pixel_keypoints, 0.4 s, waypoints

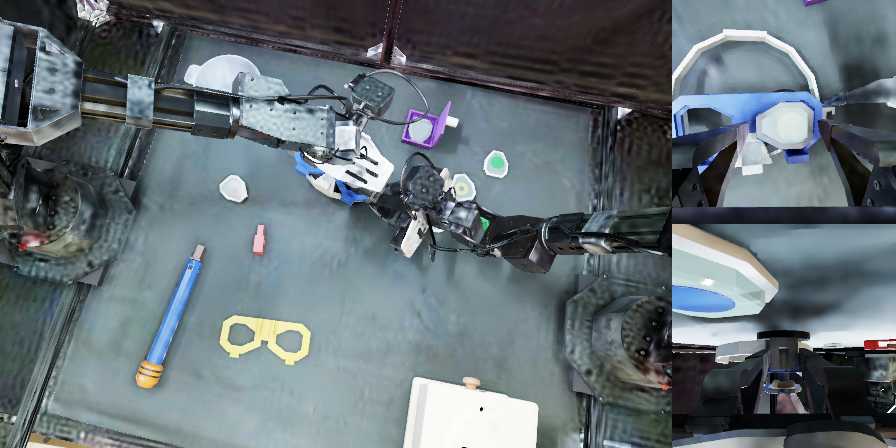R 75 -44 736, -76 -32 57, -52 82 -23, 26. L 25 -84 705, 22 8 97, 84 50 -23, 60. Camera 727, 1 -27 -96

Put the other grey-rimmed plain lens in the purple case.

R606494500546455496541469504 L501397497538442497495405499
